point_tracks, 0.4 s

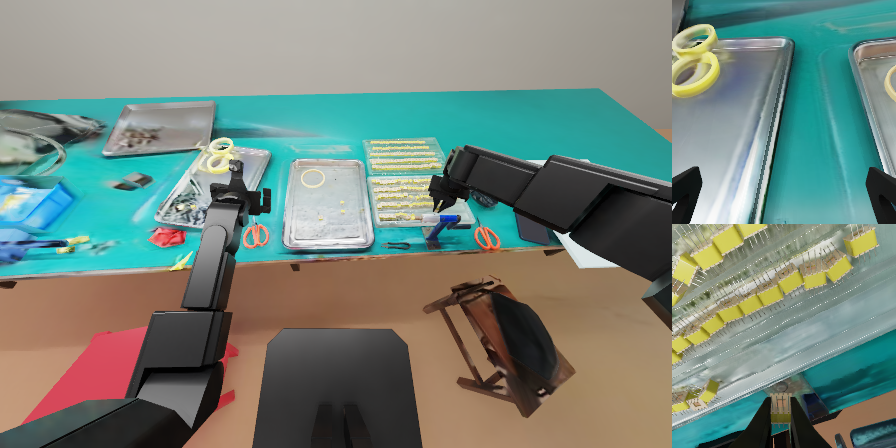R 312 -47 651, -2 64 77, 91 34 -25, 11. L -252 -95 607, -10 -47 88, 99 8 15, 99. Base. Camera 596, 2 -51 -86
0: (455.0, 177.1, 0.559)
1: (432.2, 207.0, 0.655)
2: (442.4, 210.2, 0.647)
10: (234.9, 207.5, 0.502)
11: (269.8, 193.0, 0.616)
12: (226.4, 188.6, 0.598)
base: (0.000, 0.000, 0.000)

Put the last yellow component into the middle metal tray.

0: (455.8, 175.4, 0.555)
1: (433.6, 205.6, 0.652)
2: (442.2, 208.3, 0.646)
10: (235.0, 207.5, 0.502)
11: (269.9, 193.1, 0.617)
12: (226.5, 188.7, 0.599)
